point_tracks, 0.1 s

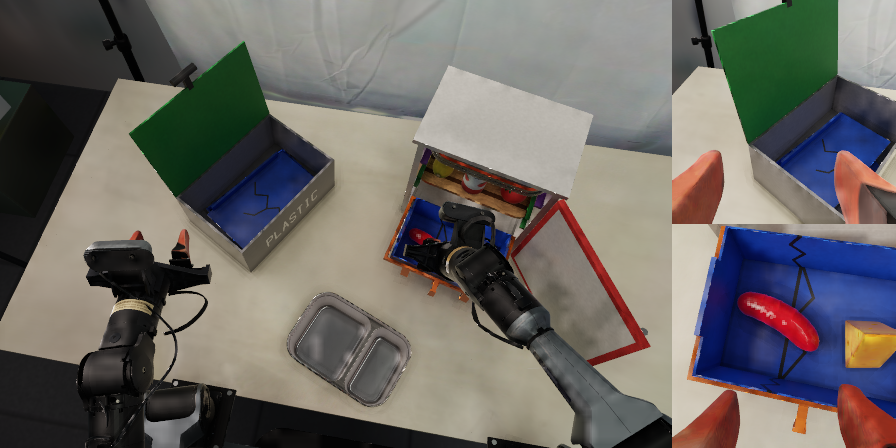R 193 59 853, 0 -2 100, 97 23 1, 54. L -260 24 716, -2 -67 74, 100 -1 2, 59. Camera 970, 0 -43 -90
0: (462.9, 264.5, 0.733)
1: (424.5, 252.2, 0.852)
2: (465.4, 262.1, 0.853)
10: (138.3, 304.4, 0.627)
11: (187.7, 239.6, 0.716)
12: (133.8, 240.3, 0.715)

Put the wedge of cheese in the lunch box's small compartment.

0: (470.7, 255.1, 0.751)
1: (438.4, 250.3, 0.875)
2: (479.7, 260.6, 0.866)
10: (138.2, 304.4, 0.627)
11: (187.5, 239.7, 0.717)
12: (133.9, 240.4, 0.715)
